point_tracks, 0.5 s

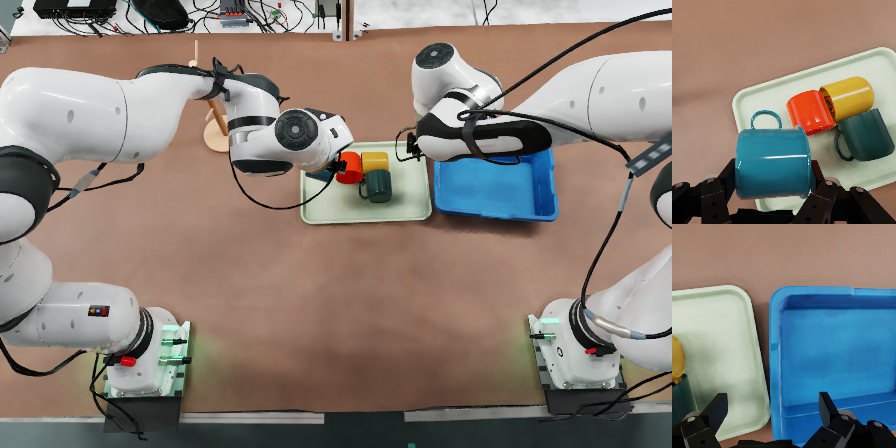R 264 -169 1037, 24 38 90, 97 1 -26, 89. L -36 -147 1006, 10 1 100, 96 27 -10, 70. Camera 1043, -2 -37 -93
0: (437.0, 131.8, 0.930)
1: (416.1, 159.3, 1.051)
2: (459.6, 158.1, 1.023)
10: (314.7, 157.0, 0.886)
11: (339.0, 170.2, 1.001)
12: (305.0, 161.0, 1.010)

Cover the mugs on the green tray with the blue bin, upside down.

0: (436.9, 131.7, 0.930)
1: (416.1, 159.3, 1.052)
2: (459.5, 158.0, 1.023)
10: (329.9, 184.1, 0.885)
11: (350.0, 185.2, 0.997)
12: (330.4, 185.3, 1.007)
